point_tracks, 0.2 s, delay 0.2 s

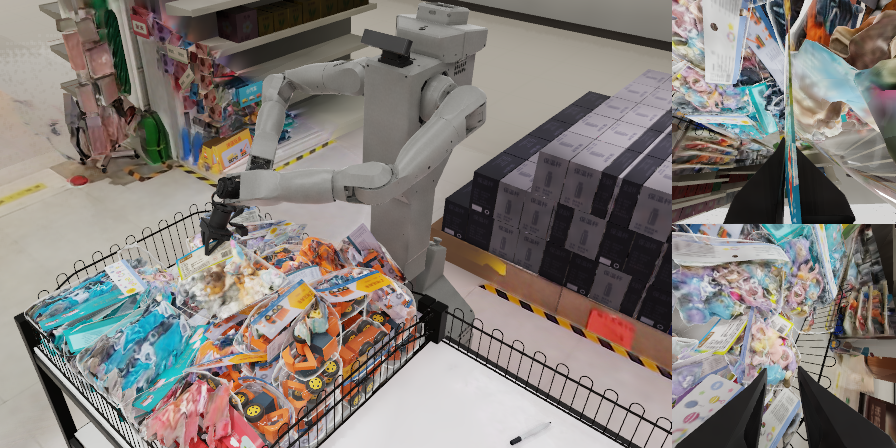R -405 -22 2147, -60 79 12, -79 -57 -21, 35. L -394 85 1812, -37 90 22, 55 41 -73, 2. Camera 1482, 0 -83 -56
0: (243.8, 191.5, 2.133)
1: (230.8, 222.2, 2.153)
2: (218.2, 213.5, 2.141)
10: (220.4, 216.4, 1.786)
11: (209.0, 253.4, 1.804)
12: (206.2, 250.3, 1.820)

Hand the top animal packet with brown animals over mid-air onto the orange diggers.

0: (243.3, 191.1, 2.131)
1: (230.3, 221.9, 2.150)
2: (217.6, 213.0, 2.139)
10: (220.1, 216.7, 1.784)
11: (208.8, 253.7, 1.803)
12: (206.2, 250.9, 1.817)
